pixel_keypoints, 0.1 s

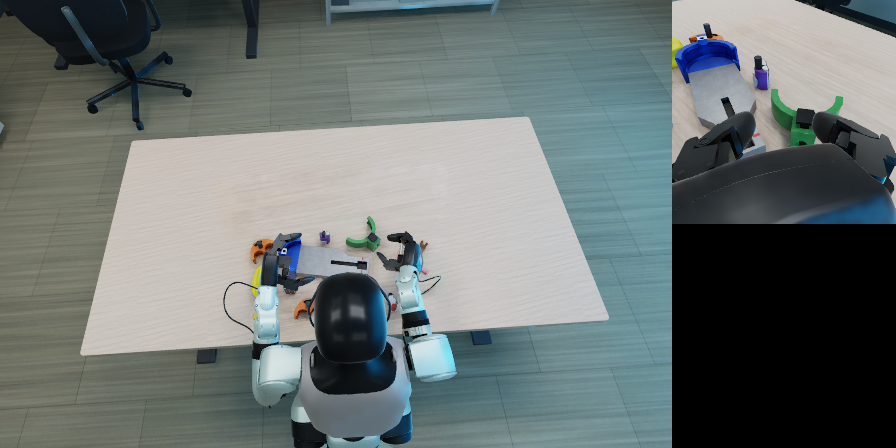R 139 63 1094, -75 -28 59, 56 -75 36, 47, tips -13 54 127, -14 110 126, -47 42 55. L -76 81 959, 94 -28 19, -30 -95 7, 94, tips 19 25 124, 20 135 130, 46 40 54. Camera 1105, -2 -47 -88

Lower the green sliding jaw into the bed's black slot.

R585553511543544519555521516t500500500i500500500
